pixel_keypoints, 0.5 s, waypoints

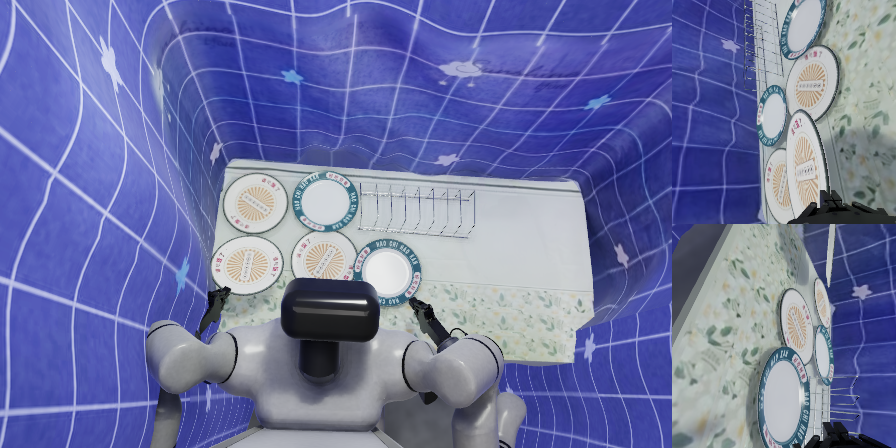R 184 186 1175, -43 -58 70, -13 -73 -68, 6. L -259 160 1175, 41 -55 73, -13 76 64, 3. Camera 1292, 0 -32 -95

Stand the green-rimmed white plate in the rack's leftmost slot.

R592677552571633562568608537 L360654500391605498391598502
